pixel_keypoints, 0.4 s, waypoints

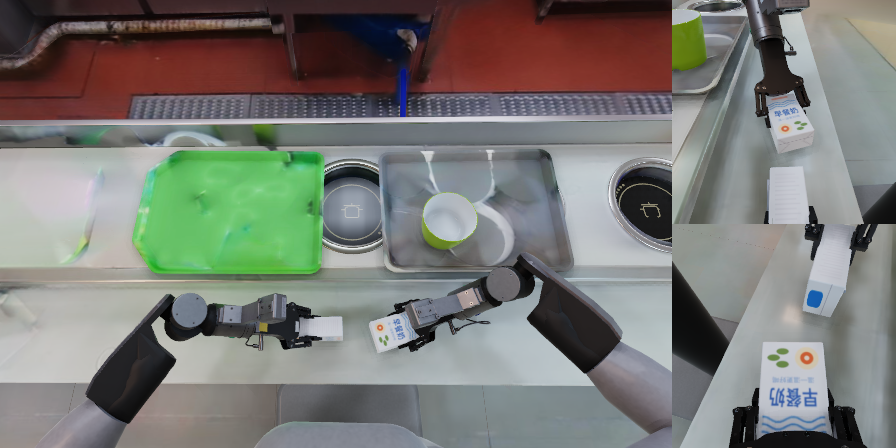R 136 223 877, -66 47 59, -28 -88 38, 59. L -45 214 853, 83 20 52, 2 92 -40, 34. Camera 949, -2 -39 -92

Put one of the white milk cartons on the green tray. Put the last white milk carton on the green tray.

R575584400528626420524598405 L371608377427618427425604414
